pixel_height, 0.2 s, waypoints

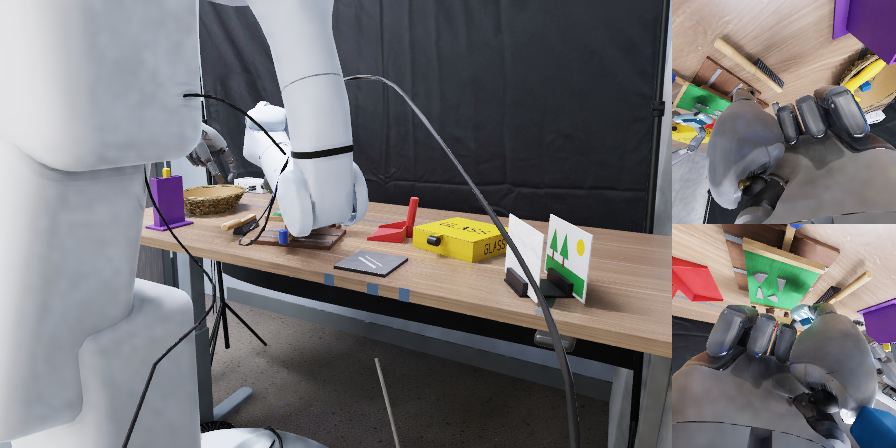R -140 198 1190, -27 90 34, -59 13 -80, 27, tips -45 -149 234, -45 -187 236, -20 -146 137, 1 -147 132, 19 -153 122. L -287 193 1295, 24 96 -13, 24 7 97, 42, tips -37 144 234, -36 195 235, -8 146 136, 12 148 131, 31 154 121. Camera 336, 0 23 97, 100 -1 0

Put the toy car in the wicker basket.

R264193121496491499473t500500500i500500500 L227182141499513492503t500500500i500499500m500500500
